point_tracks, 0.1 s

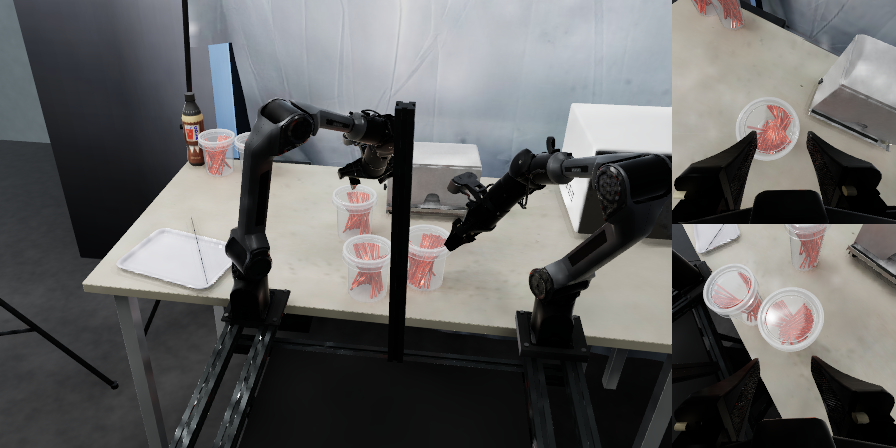R 260 32 1280, -47 60 65, 64 -28 72, 65. L 74 -105 1473, -14 39 91, 95 -21 24, 64. Camera 836, 0 -86 -52
0: (495.5, 203.7, 1.202)
1: (449.0, 245.1, 1.249)
2: (468.6, 233.2, 1.310)
10: (376.7, 156.3, 1.364)
11: (382.7, 177.4, 1.483)
12: (350.2, 184.0, 1.463)

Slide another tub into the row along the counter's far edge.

0: (496.5, 204.2, 1.203)
1: (449.9, 244.8, 1.253)
2: (469.8, 232.6, 1.312)
10: (375.8, 161.5, 1.344)
11: (381.5, 184.3, 1.462)
12: (348.3, 190.0, 1.441)
